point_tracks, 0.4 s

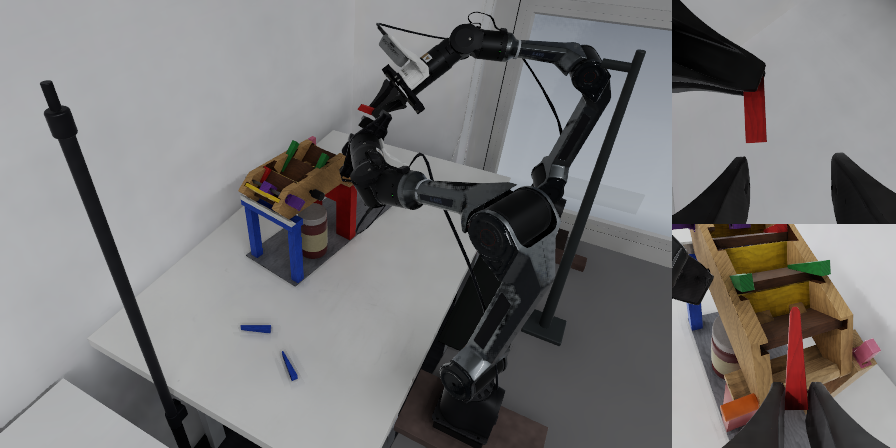R 88 -246 1022, -79 59 19, -42 -73 54, 9. L 50 -189 953, -5 -57 82, -54 71 45, 36. Camera 775, 0 -78 -63
0: (423.1, 73.3, 0.999)
1: (380.2, 113.6, 1.014)
2: (374.0, 105.4, 1.030)
10: (367.5, 156.8, 0.854)
11: (353.3, 140.8, 0.966)
12: (369.2, 118.4, 0.940)

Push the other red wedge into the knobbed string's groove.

0: (423.1, 73.3, 0.999)
1: (379.2, 112.3, 1.017)
2: (375.0, 106.7, 1.027)
10: (371.9, 152.4, 0.847)
11: (358.6, 134.9, 0.957)
12: (375.2, 113.0, 0.930)
